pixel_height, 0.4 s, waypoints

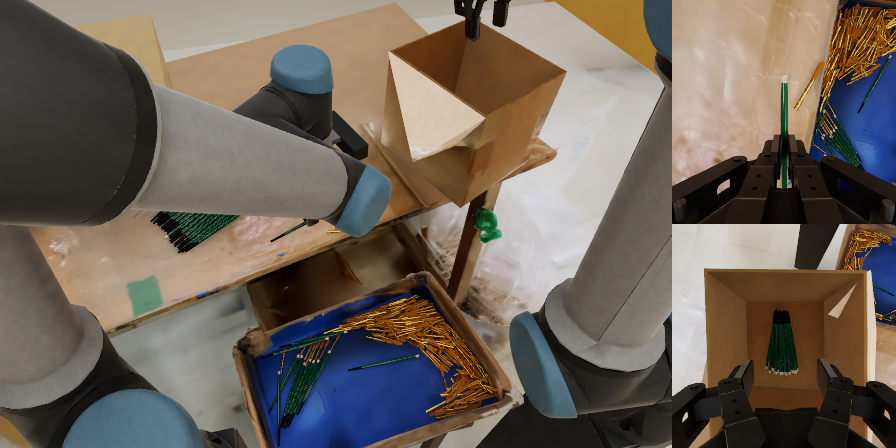R 237 437 726, 13 98 -16, -79 0 -62, 54. L -43 661 520, 0 100 0, 56 0 -83, 6. Camera 969, 0 80 60, 100 0 0

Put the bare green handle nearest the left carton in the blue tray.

R487024532500500500501 L338301254488502492495
